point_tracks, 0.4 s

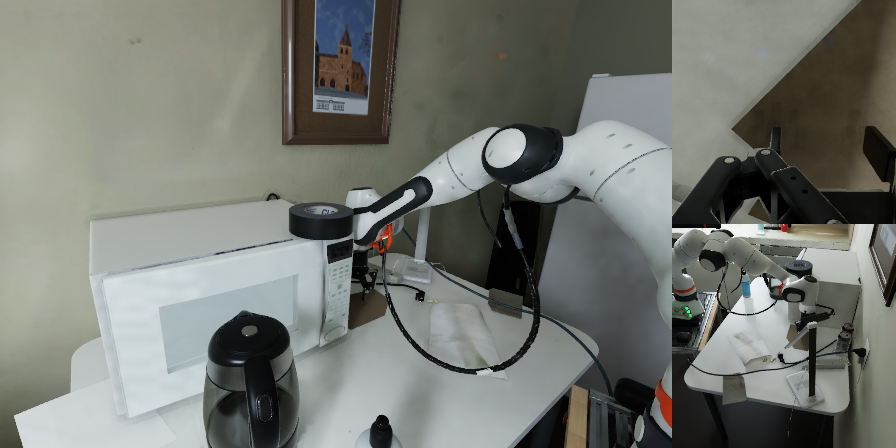R 56 228 1037, -3 96 29, 95 12 -27, 64. Camera 551, 4 -95 -30
0: (355.7, 260.8, 1.003)
1: (341.2, 293.3, 1.049)
2: (366.6, 298.0, 1.026)

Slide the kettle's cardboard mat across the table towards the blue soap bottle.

0: (356.7, 262.9, 1.002)
1: (342.2, 295.4, 1.048)
2: (367.5, 300.0, 1.025)
